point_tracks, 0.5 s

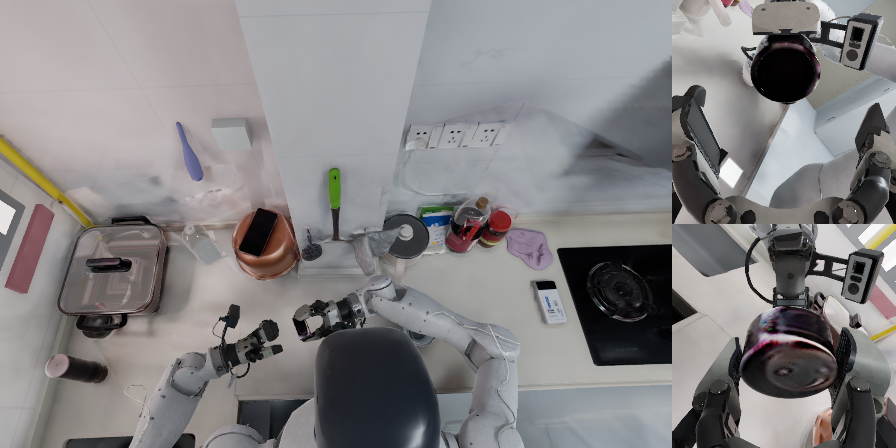R -96 283 1027, -92 34 -16, -30 -92 -24, 68. L -152 303 1018, 92 -34 17, 24 18 -95, 103. Camera 1307, -1 -46 -89
0: (341.3, 311.2, 1.047)
1: (305.7, 341.7, 1.038)
2: (295.3, 314.2, 1.017)
10: (236.6, 354.3, 0.998)
11: (282.0, 347.8, 0.959)
12: (277.6, 326.5, 1.076)

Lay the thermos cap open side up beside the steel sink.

0: (341.3, 311.2, 1.047)
1: (303.4, 335.4, 1.033)
2: (297.8, 320.6, 1.022)
10: (258.6, 344.7, 1.009)
11: (304.4, 337.6, 0.970)
12: (297.7, 317.9, 1.087)
